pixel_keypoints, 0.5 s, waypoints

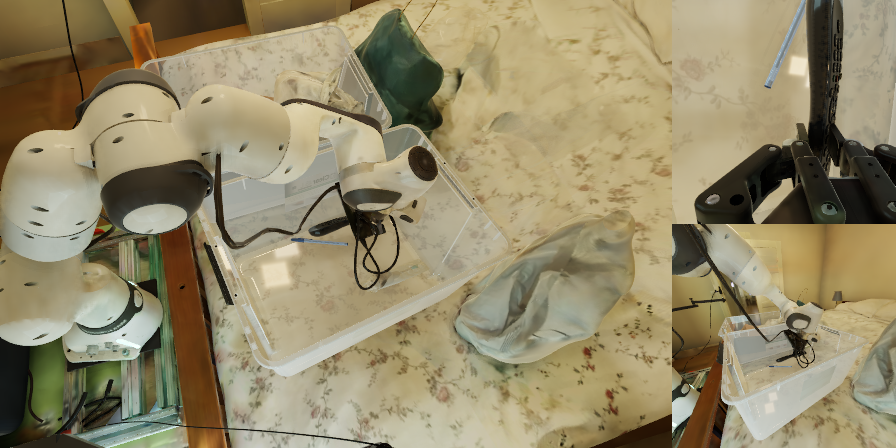R 61 -13 1039, -28 29 91, -35 -92 18, 23. Camera 908, 0 -46 -89

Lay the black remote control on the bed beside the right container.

R539467483523496487520484483
